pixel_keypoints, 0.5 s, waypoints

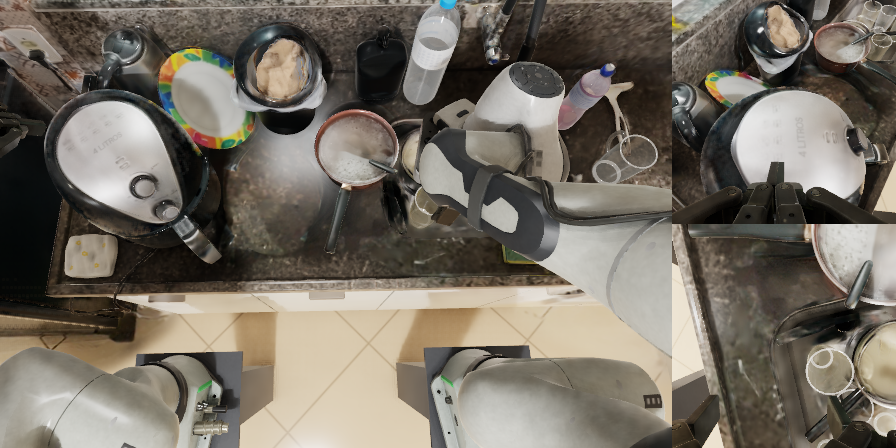R 204 -50 845, -12 35 93, 20 -91 37, 88. L -464 -148 653, 46 -9 88, 59 77 -23, 1. Camera 974, 0 -29 -96

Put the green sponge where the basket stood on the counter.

R663446526638525516638459521 L119342500203362501199352499
